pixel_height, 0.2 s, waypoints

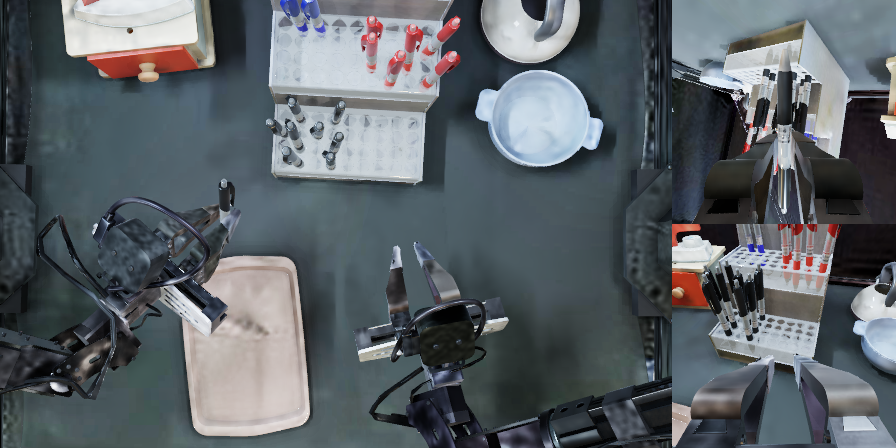R 83 699 -17, -19 36 91, 98 1 21, 15. L -109 690 26, 62 43 66, -77 17 62, 5. Camera 852, 1 100 2, 100 -1 0

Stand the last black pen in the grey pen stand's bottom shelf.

R409255153500500500499 L237193165519509491495
